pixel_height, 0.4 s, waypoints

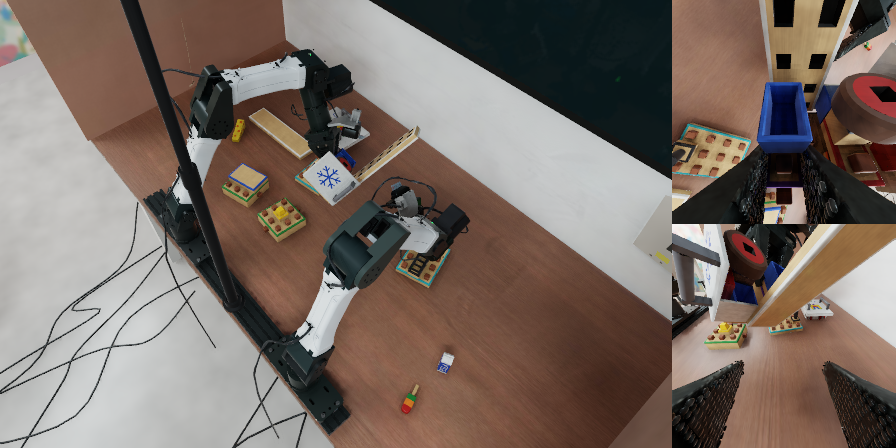R 121 932 722, -55 24 80, 82 0 57, 83. L -10 887 847, 26 85 -45, -25 -39 -88, 31. Camera 1070, 0 81 59, 100 0 0

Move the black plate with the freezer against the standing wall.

R388206147503502497501 L323157222503472521469
